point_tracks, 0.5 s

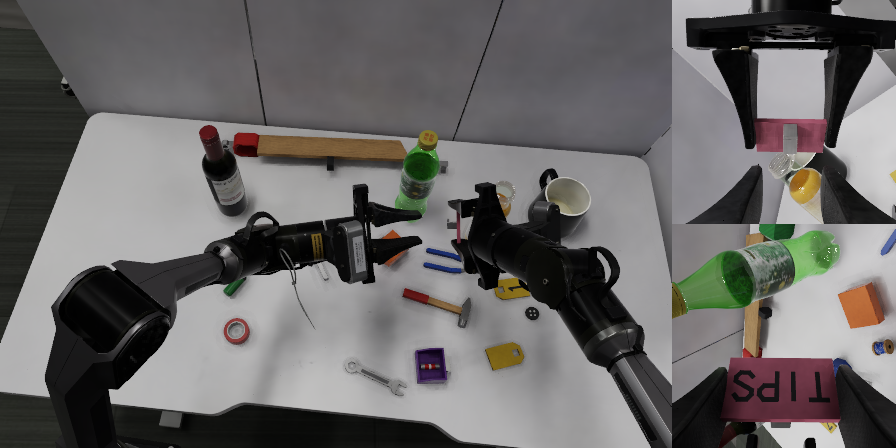R 181 -1 778, -31 -26 91, 10 95 31, 53. L 109 7 777, 99 -13 11, 9 95 30, 32. Camera 938, 0 -46 -89
0: (510.8, 248.8, 0.669)
1: (459.8, 199.3, 0.767)
2: (461.1, 247.0, 0.789)
10: (329.7, 239.5, 0.764)
11: (412.3, 245.2, 0.785)
12: (410.6, 211.6, 0.769)

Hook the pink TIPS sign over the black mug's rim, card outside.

0: (510.7, 248.8, 0.669)
1: (459.8, 203.1, 0.769)
2: (460.9, 243.4, 0.788)
10: (325.8, 240.2, 0.760)
11: (408.8, 246.3, 0.781)
12: (407.2, 212.1, 0.765)
